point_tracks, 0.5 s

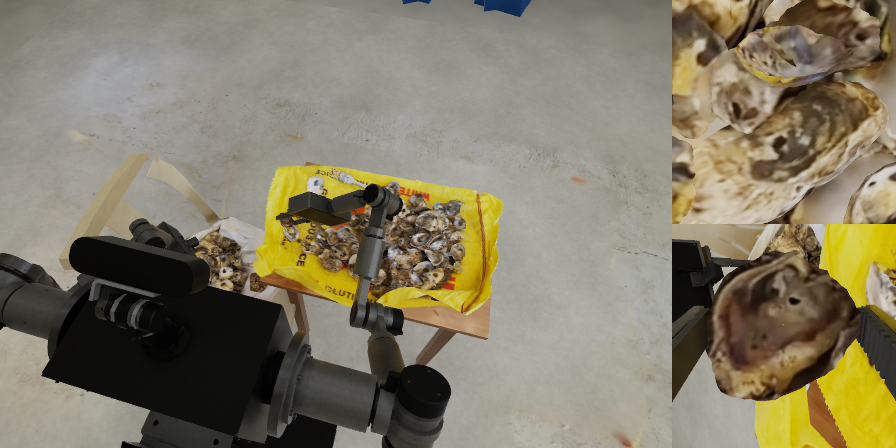R -138 -11 1108, -73 19 66, 68 22 70, 56. L -466 118 1319, 20 36 91, 64 66 -40, 88. Camera 1069, 0 -52 -85
0: (317.2, 211.4, 1.029)
1: (277.6, 217.0, 1.081)
2: (298.1, 222.9, 1.135)
10: (179.9, 248.1, 1.209)
11: (207.9, 269.5, 1.298)
12: (192.2, 247.8, 1.340)

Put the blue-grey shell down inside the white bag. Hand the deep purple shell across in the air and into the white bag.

0: (317.2, 211.5, 1.029)
1: (283.3, 218.7, 1.096)
2: (292.8, 221.5, 1.121)
10: (173.3, 231.2, 1.134)
11: (207.1, 253.8, 1.217)
12: (194.0, 229.5, 1.265)
